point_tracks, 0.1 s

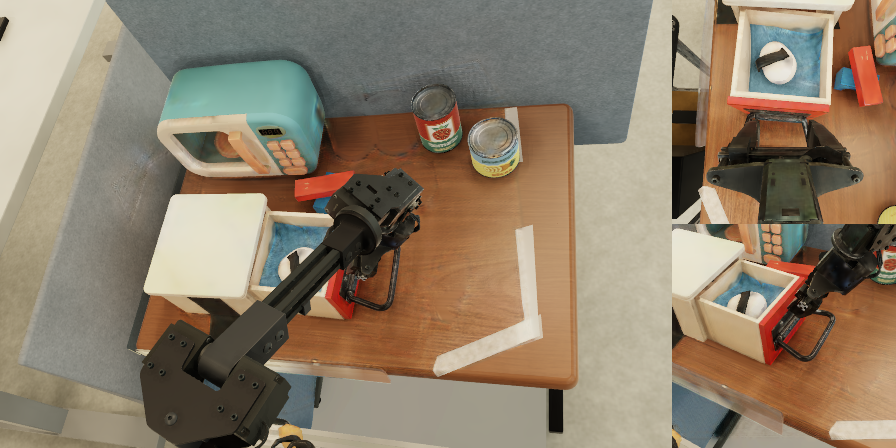R 27 28 737, -22 35 91, 12 -92 38, 47. Camera 744, -29 -45 -85
0: (388.0, 210.2, 0.628)
1: (354.9, 273.8, 0.724)
2: (361.0, 221.7, 0.750)

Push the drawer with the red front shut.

0: (403.0, 224.1, 0.648)
1: (359.1, 281.7, 0.742)
2: (369.6, 231.0, 0.769)
